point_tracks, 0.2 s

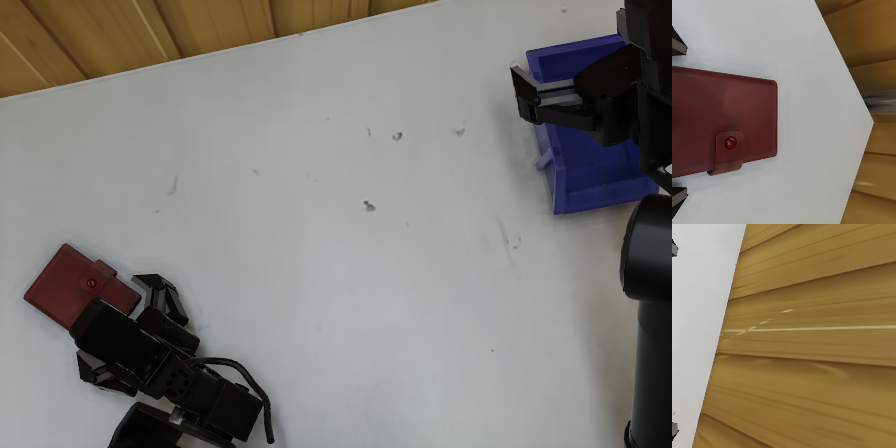R 207 -168 776, -40 -58 71, 87 -48 10, 107. L -253 105 943, -64 -30 71, 56 -81 16, 92. Camera 954, 0 -19 -98
0: (644.4, 105.1, 0.691)
1: (500.6, 74.4, 0.770)
2: (615.8, 12.1, 0.783)
10: (164.0, 361.8, 0.858)
11: (141.8, 276.2, 0.952)
12: (81.3, 358.7, 0.934)

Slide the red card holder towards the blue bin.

10: (163.5, 362.3, 0.856)
11: (139.9, 277.7, 0.949)
12: (82.0, 356.7, 0.932)
